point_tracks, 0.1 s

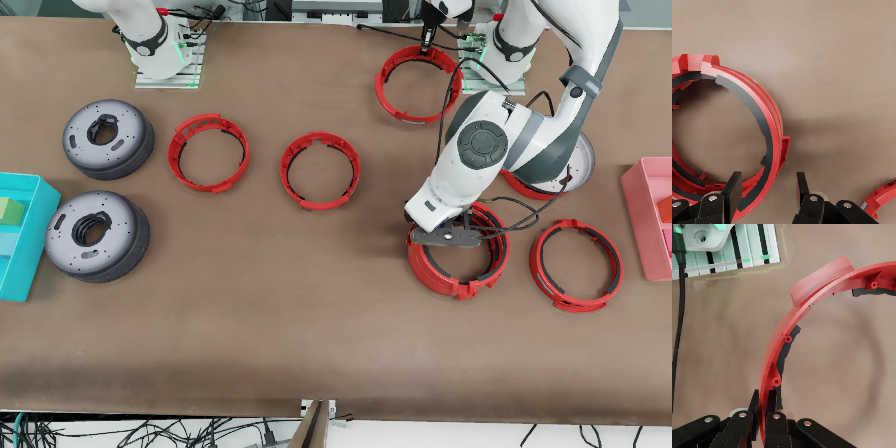R 251 -496 1143, 1 36 93, -23 91 -35, 8. L 205 1 889, 0 32 95, -100 -8 3, 48. Camera 1056, 0 -33 -95
0: (433.4, 13.4, 1.032)
1: (425.0, 45.7, 1.148)
2: (423.5, 53.1, 1.139)
10: (442.3, 204.0, 0.775)
11: (413.4, 222.9, 0.890)
12: (444.4, 225.5, 0.888)

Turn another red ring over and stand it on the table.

0: (434.1, 20.3, 1.044)
1: (424.4, 52.9, 1.159)
2: (423.5, 58.1, 1.152)
10: (443.2, 203.0, 0.774)
11: (414.2, 222.1, 0.888)
12: (445.1, 224.7, 0.886)
